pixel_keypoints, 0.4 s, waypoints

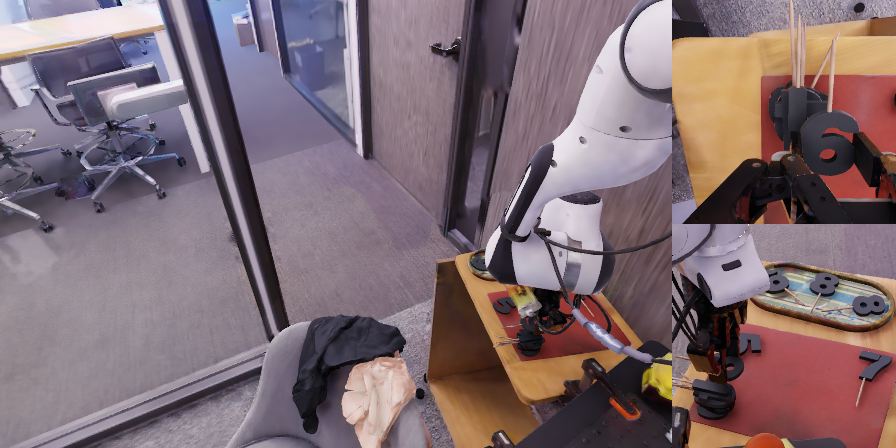R 438 215 886, 10 76 64, -9 -63 77, 42. Camera 839, -10 -76 -64

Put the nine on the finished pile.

R708608494698667512693655477
